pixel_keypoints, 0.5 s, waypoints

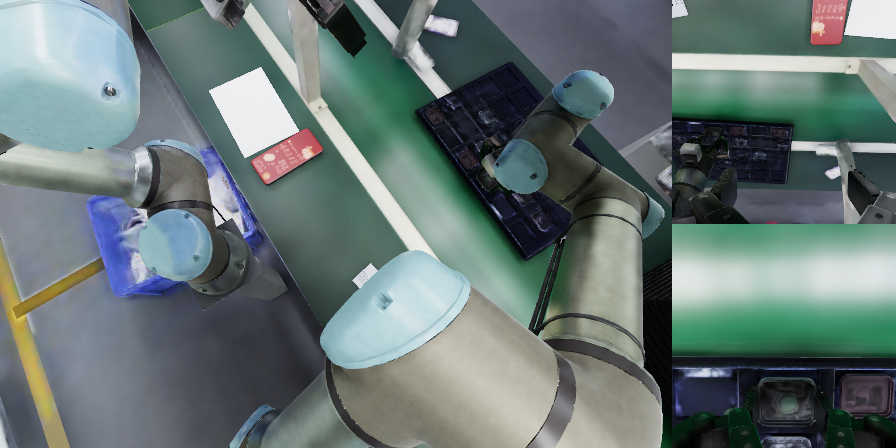R 371 -109 779, 0 27 96, -49 -84 23, 47. L 4 -261 424, 42 -1 91, -54 -80 25, 88. Camera 765, 0 -27 -96

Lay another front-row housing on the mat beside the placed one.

R654488335632521367624504356
